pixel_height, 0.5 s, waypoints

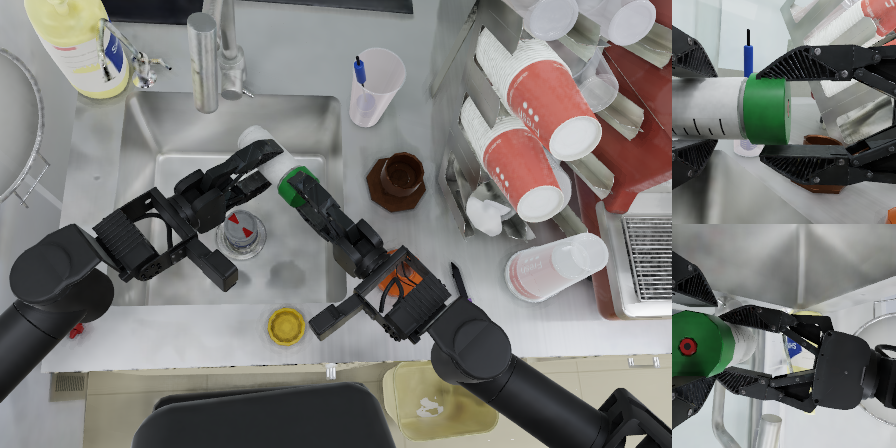R 30 734 278, -66 17 73, -12 -99 12, 59. L -6 744 325, 76 19 63, -3 97 -25, 52. Camera 1165, 12 95 29, 99 -12 0

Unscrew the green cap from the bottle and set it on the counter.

R310198437554486439459 L274160421500500500458
